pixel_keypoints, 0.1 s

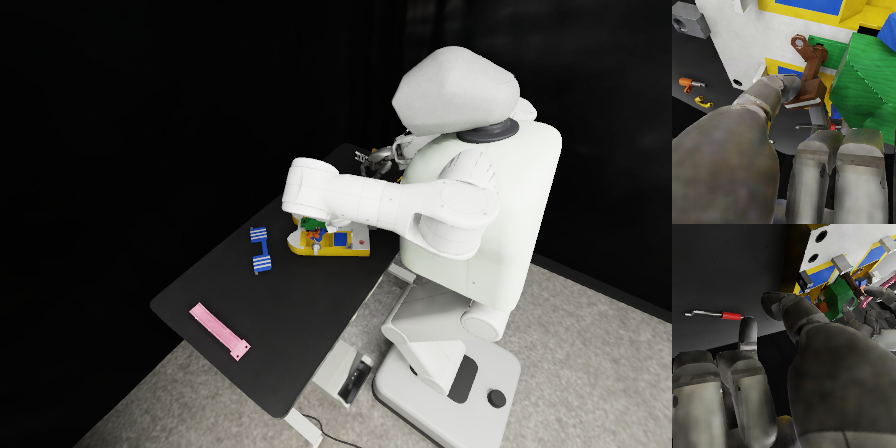R 138 -193 1294, -37 82 43, 67 55 -49, 15, tips -42 -84 194, -41 -105 194, -24 -79 96, -4 -83 91, 16 -88 80. L 0 -32 1161, 19 51 84, -74 -49 47, 18, tips -42 81 195, -42 107 195, -25 76 100, -5 79 94, 14 83 85. Camera 935, 0 -67 -74

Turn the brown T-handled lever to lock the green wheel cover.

R544395500528429503536437498i500500500r500500500l500500500 L494460500498486496502489504t502503498i501496498r500500500
